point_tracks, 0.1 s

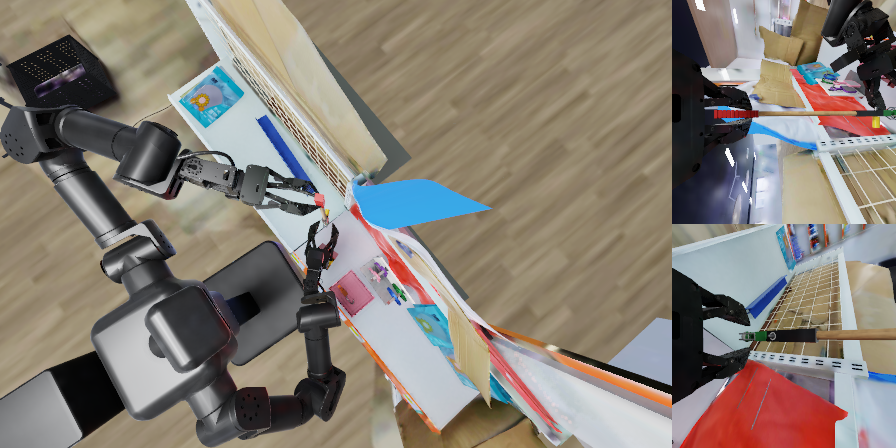R -36 -1 1039, 18 -83 52, 98 20 -2, 45. L -40 -49 640, 94 22 26, 19 -97 11, 16. Camera 1194, 0 -12 -99
0: (319.1, 252.8, 0.976)
1: (317.3, 222.0, 1.040)
2: (334.7, 225.5, 1.038)
10: (264.4, 188.9, 0.609)
11: (319.6, 194.5, 0.642)
12: (316.4, 209.8, 0.638)

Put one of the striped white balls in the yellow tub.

0: (318.9, 252.6, 0.976)
1: (323.1, 222.9, 1.039)
2: (328.5, 224.0, 1.039)
10: (264.4, 189.0, 0.609)
11: (319.0, 197.9, 0.642)
12: (317.2, 206.5, 0.640)
